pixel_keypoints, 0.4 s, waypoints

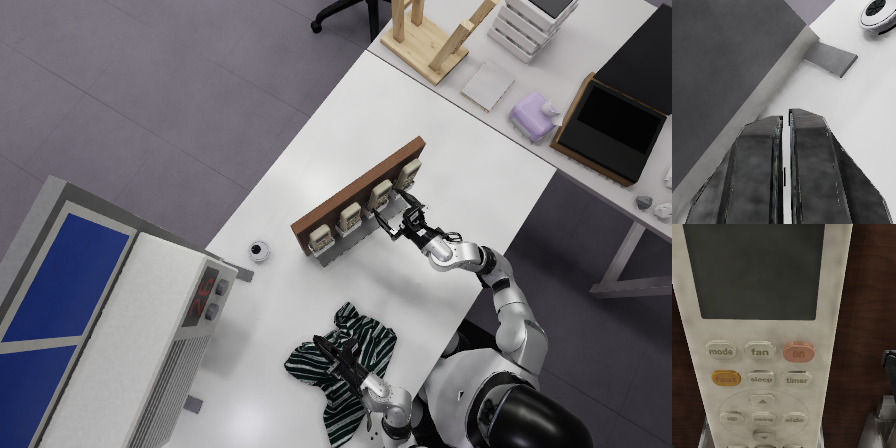R 120 -51 886, -62 -70 36, 78 -61 15, 68. L -43 262 876, -75 -57 34, 58 -30 76, 0. Camera 1089, 0 -23 -97

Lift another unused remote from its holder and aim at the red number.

R579510504528473505560437505 L522728500
